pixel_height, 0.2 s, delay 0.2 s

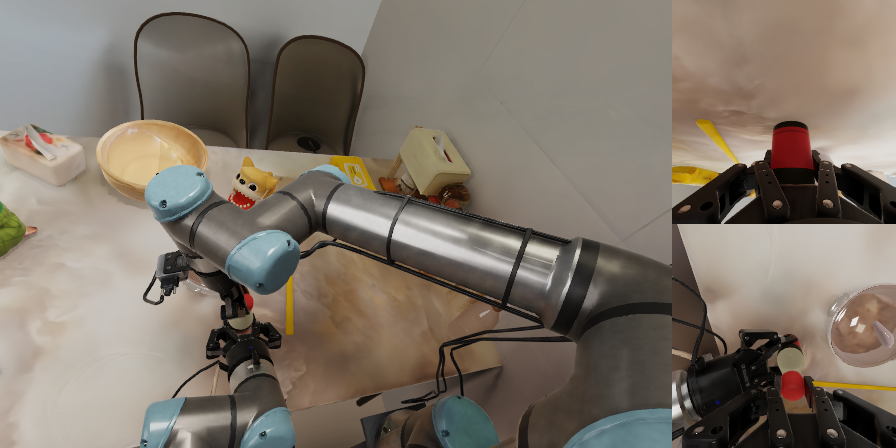R 18 627 321, 35 94 6, -17 0 98, 33. L 21 728 327, -21 57 79, -96 1 -26, 52. Camera 773, 23 72 65, 95 -31 0

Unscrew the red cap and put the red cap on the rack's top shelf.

R243300149500410500467 L239321044500500500460
